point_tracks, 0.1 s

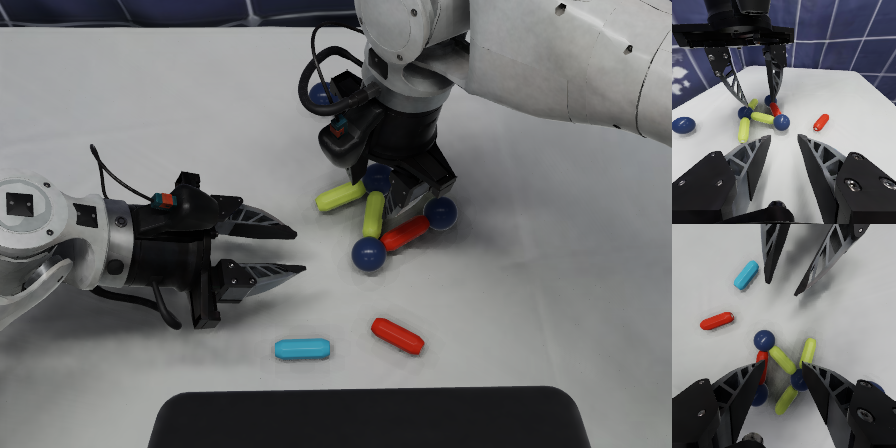R 40 -34 901, -14 57 81, -64 -68 37, 44. L -48 28 877, 88 7 48, 18 87 -46, 33. Camera 854, -2 -46 -89
0: (402.7, 104.3, 0.804)
1: (399.8, 211.0, 0.889)
2: (356.1, 166.4, 0.913)
10: (161.1, 245.7, 0.820)
11: (289.3, 279.0, 0.865)
12: (280.6, 229.1, 0.889)

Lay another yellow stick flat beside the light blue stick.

0: (403.4, 99.3, 0.811)
1: (400.4, 205.6, 0.897)
2: (357.1, 161.4, 0.920)
10: (168.9, 232.0, 0.825)
11: (295.8, 262.5, 0.873)
12: (285.0, 213.0, 0.897)
